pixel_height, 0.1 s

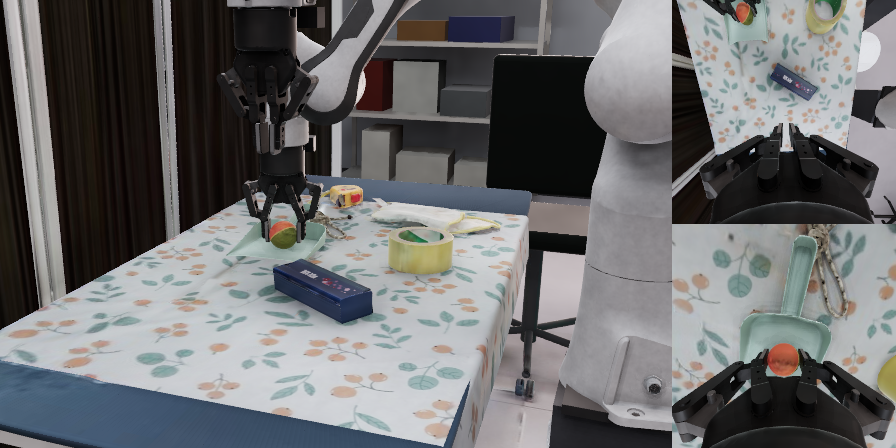R -89 377 1230, 0 100 0, 99 0 -12, 46. L -83 159 923, 1 100 0, 93 -1 -37, 12. Camera 406, 0 28 96, 100 0 0

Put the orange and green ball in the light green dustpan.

R285229034500500500522 L269137247
